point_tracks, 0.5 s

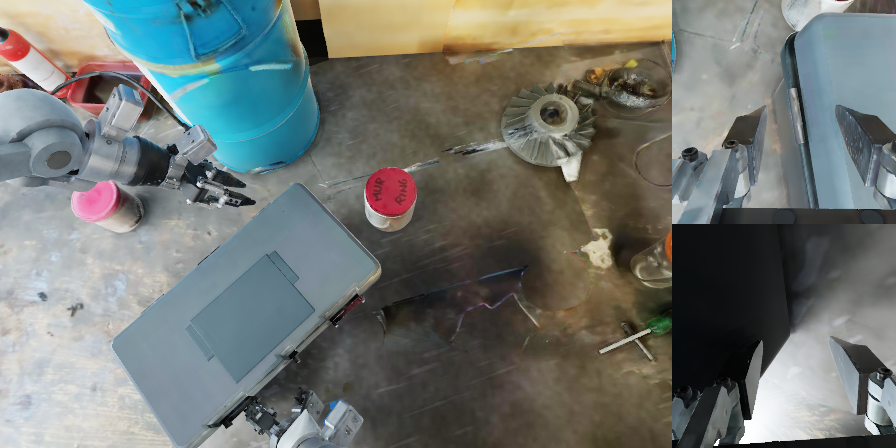R -152 348 743, -56 6 82, 56 76 33, 46. L -153 -52 678, 65 18 74, 48 65 -58, 45. Camera 837, -10 -29 -95
0: (283.1, 437.4, 0.644)
1: (242.2, 401.7, 0.733)
2: (264.6, 423.5, 0.754)
10: (177.9, 174.0, 0.590)
11: (252.0, 205.2, 0.659)
12: (238.3, 181.6, 0.697)

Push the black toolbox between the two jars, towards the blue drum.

0: (265.4, 423.2, 0.632)
1: (227.2, 389.8, 0.722)
2: (250.7, 412.8, 0.742)
10: (141.8, 190.2, 0.555)
11: (226.1, 215.1, 0.626)
12: (210.1, 190.7, 0.663)
